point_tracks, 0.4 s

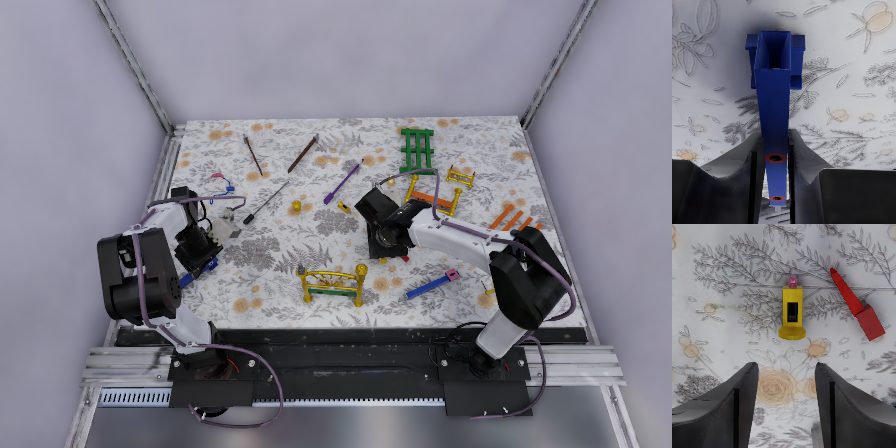R 120 71 981, -2 12 99, 100 -9 3, 37. L -360 123 1009, 1 52 85, 72 59 -37, 13. Camera 949, -2 -51 -86
0: (391.6, 249.6, 0.862)
1: (372.9, 253.5, 0.980)
2: (395.3, 251.4, 0.981)
10: (179.8, 250.1, 0.906)
11: (199.9, 275.8, 1.003)
12: (192.5, 267.7, 1.015)

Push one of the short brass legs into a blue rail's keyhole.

0: (391.6, 249.6, 0.862)
1: (372.8, 253.5, 0.980)
2: (395.4, 251.4, 0.981)
10: (175.2, 244.4, 0.882)
11: (194.6, 269.5, 0.981)
12: (190.0, 264.5, 0.988)
